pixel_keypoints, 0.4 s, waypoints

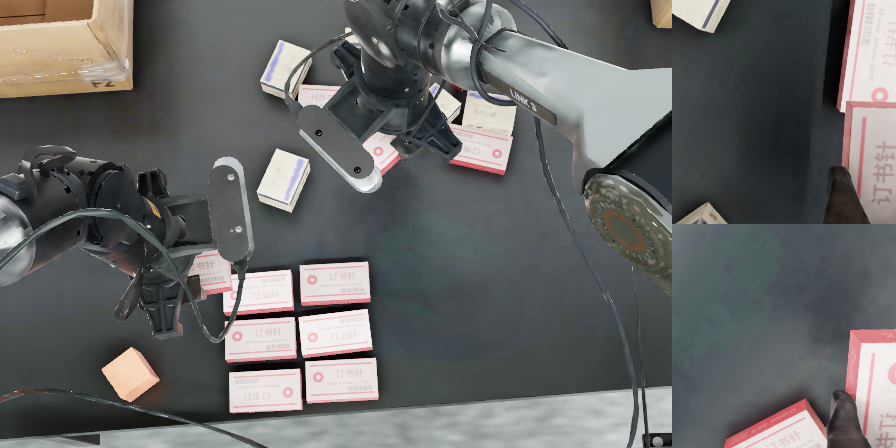R 54 -87 839, 4 31 95, -68 -68 25, 38. L -134 44 803, 19 28 94, 16 94 -31, 38. Camera 853, -4 -31 -95

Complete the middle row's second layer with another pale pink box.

R570275505583388506547335503 L373611492419694494416614491
